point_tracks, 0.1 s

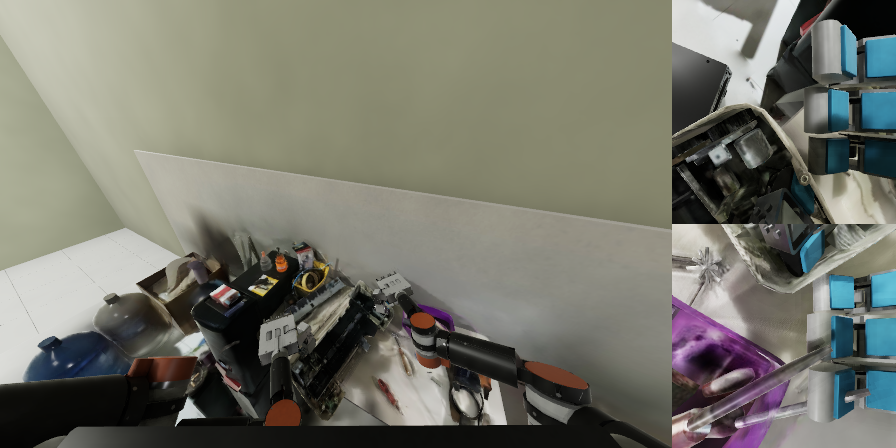R 225 363 811, 29 92 27, -42 37 -83, 0, tips -100 -74 130, -83 -86 115, -50 -88 92, -26 -103 86. L -126 420 637, 14 92 36, -76 -14 64, 0, tips -97 74 130, -80 84 110, -49 88 91, -24 103 80. Base. Camera 755, 0 -87 -50
0: (382.0, 284.8, 0.779)
1: (388.5, 306.4, 0.819)
2: (387.6, 309.8, 0.802)
3: (-0.100, -0.074, 0.130)
4: (-0.083, -0.086, 0.115)
5: (-0.050, -0.088, 0.092)
6: (-0.026, -0.103, 0.086)
10: (290.7, 322.0, 0.593)
11: (296.8, 346.4, 0.643)
12: (300.6, 349.6, 0.630)
13: (-0.097, 0.074, 0.130)
14: (-0.080, 0.084, 0.110)
15: (-0.049, 0.088, 0.091)
16: (-0.024, 0.103, 0.080)
base: (0.000, 0.000, 0.000)

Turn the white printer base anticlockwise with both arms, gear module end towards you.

0: (381.6, 287.3, 0.786)
1: (388.3, 308.5, 0.826)
2: (387.4, 312.0, 0.810)
3: (-0.100, -0.073, 0.130)
4: (-0.083, -0.086, 0.116)
6: (-0.026, -0.102, 0.085)
10: (291.6, 323.8, 0.599)
11: (297.5, 347.8, 0.649)
12: (301.2, 351.1, 0.636)
14: (-0.080, 0.083, 0.109)
15: (-0.049, 0.088, 0.090)
16: (-0.024, 0.102, 0.079)
